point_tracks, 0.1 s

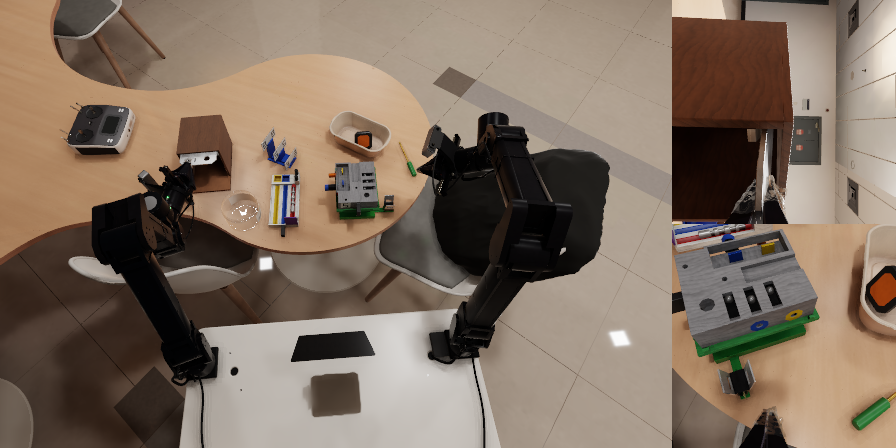R 214 -134 924, -71 7 70, 35 -83 43, 0. L -401 -164 1011, 17 -88 44, -2 -45 -90, 3. Camera 927, -1 -47 -88
0: (468.2, 161.2, 0.840)
1: (421.0, 173.2, 0.920)
2: (423.0, 167.0, 0.929)
10: (173.0, 201.6, 0.959)
11: (187.3, 161.3, 1.001)
12: (190.4, 166.3, 1.021)

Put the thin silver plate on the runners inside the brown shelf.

0: (468.2, 161.2, 0.840)
1: (420.9, 173.2, 0.920)
2: (422.9, 167.1, 0.929)
10: (173.4, 199.8, 0.962)
11: (187.9, 160.1, 1.006)
12: (190.6, 164.5, 1.024)
